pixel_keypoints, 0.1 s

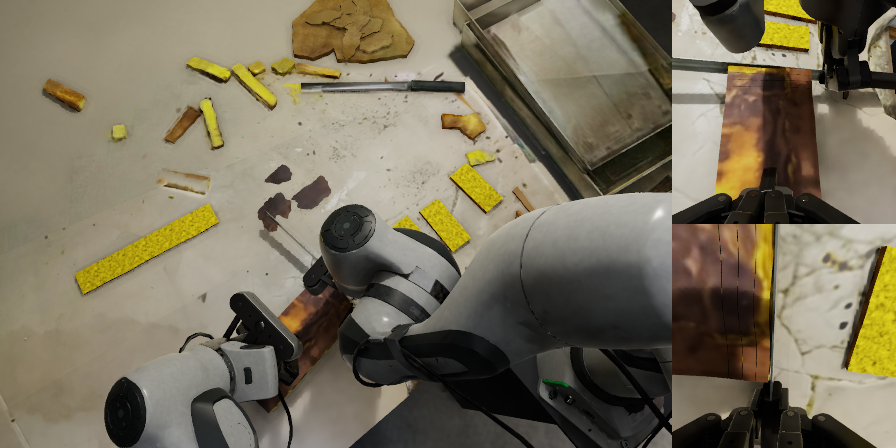R 80 169 897, 18 47 86, 64 -72 26, 17. L -77 198 845, 42 -1 91, 71 63 -33, 1. Camera 943, 0 -31 -95

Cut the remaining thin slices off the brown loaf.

R545595490547636495553623490 L416702507459680508453670506
